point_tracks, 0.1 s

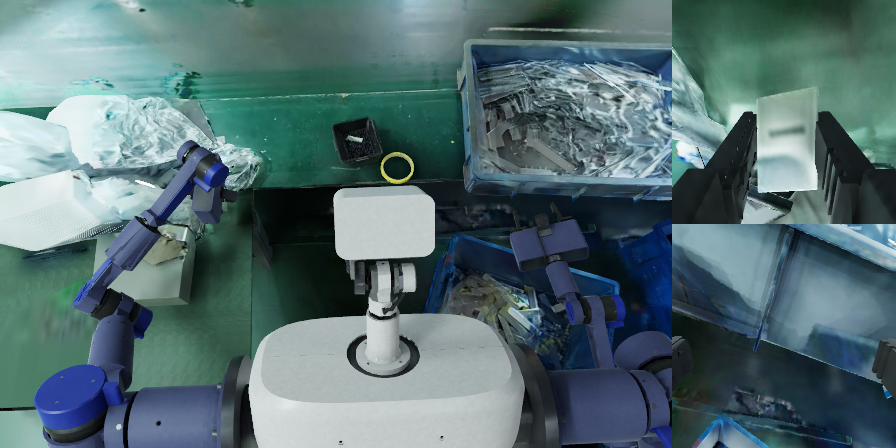R 487 -29 1202, -2 -74 67, 94 -24 -23, 82. L -301 -48 1268, 0 35 94, -4 94 -35, 22. Camera 1218, -1 -35 -94
0: (549.8, 250.3, 1.122)
1: (513.2, 217.1, 1.214)
2: (556.3, 207.1, 1.191)
10: (208.4, 186.0, 1.155)
11: (218.7, 213.0, 1.261)
12: (220.7, 198.0, 1.275)

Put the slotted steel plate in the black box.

10: (217.1, 176.7, 1.129)
11: (229.3, 199.9, 1.239)
12: (229.4, 192.6, 1.246)
